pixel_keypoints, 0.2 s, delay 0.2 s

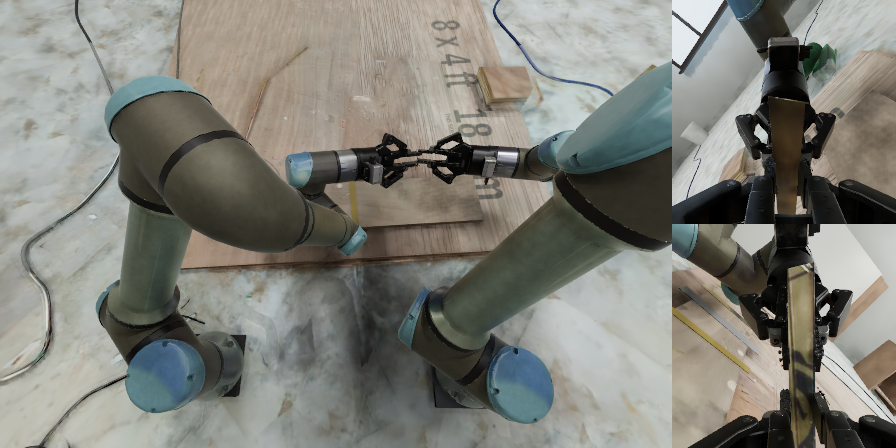R 229 -181 762, -96 -14 24, 2 -90 -44, 21. L 196 -166 731, 93 -16 32, -1 88 47, 21. Camera 775, -1 -36 -93

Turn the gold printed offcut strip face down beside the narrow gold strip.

R636405498585424513591372483 L535409501575409495577397508
